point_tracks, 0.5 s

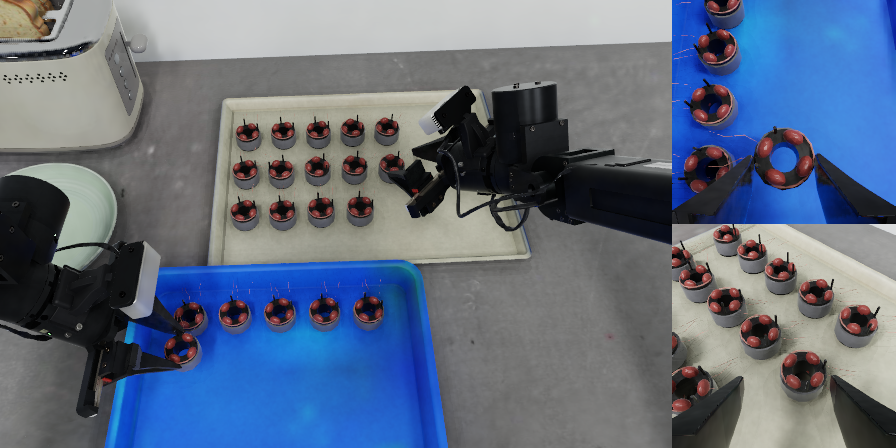R 91 -75 730, -63 -12 77, 66 -61 45, 50. L -167 124 578, 61 45 66, 5 80 -59, 35. Camera 604, 0 -59 -81
0: (485.6, 169.2, 0.638)
1: (390.3, 180.7, 0.714)
2: (423.4, 149.9, 0.746)
10: (60.6, 305.3, 0.499)
11: (167.0, 373.6, 0.562)
12: (173.7, 322.8, 0.594)

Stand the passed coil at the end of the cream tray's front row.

0: (486.4, 177.8, 0.619)
1: (384.1, 206.4, 0.679)
2: (406.3, 167.0, 0.717)
10: (114.6, 255.6, 0.505)
11: (214.9, 322.3, 0.571)
12: (217.9, 287.1, 0.595)
